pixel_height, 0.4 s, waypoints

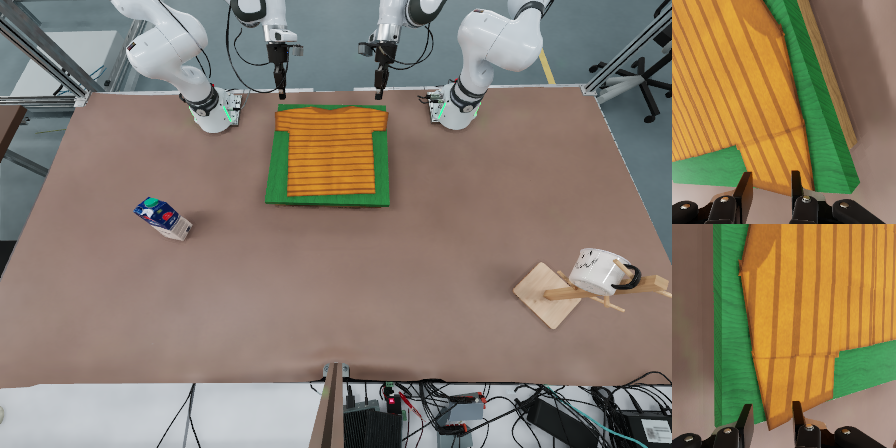R -232 799 843, -1 80 -60, 3 -60 -80, 32. L 155 793 825, -11 76 -64, 35 63 69, 31. Camera 932, -2 94 34, 100 2 0

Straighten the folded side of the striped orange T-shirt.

R284083160534491504501 L372098157522518473501
